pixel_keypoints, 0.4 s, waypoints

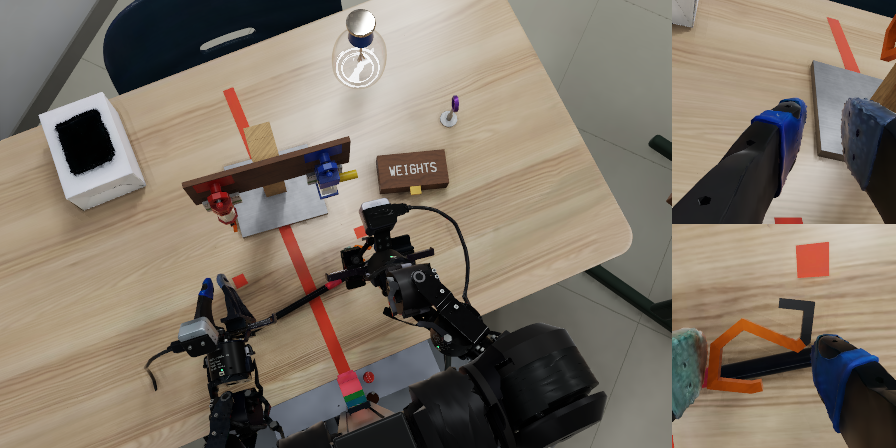R 42 40 1054, -29 -22 93, 94 -22 24, 39. L -182 85 998, -22 -92 32, 92 -31 -24, 15. Camera 1105, 0 -23 -97

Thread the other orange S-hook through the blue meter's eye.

R539588475485557466512551472 L402730508402606502383616513
